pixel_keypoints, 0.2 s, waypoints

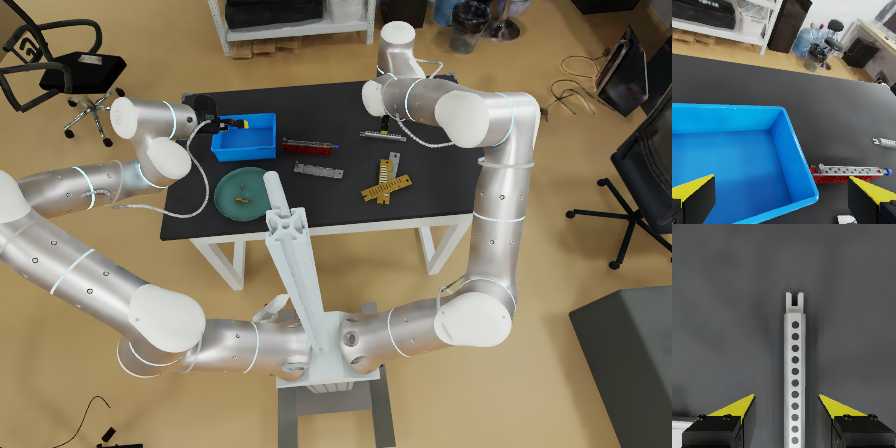R 185 -367 1306, 2 48 88, 18 -86 47, 40. L -342 -324 1157, 47 -19 86, 88 4 -47, 85. Camera 1036, -2 -48 -88

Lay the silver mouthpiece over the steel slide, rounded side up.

R554316501549364499551344503
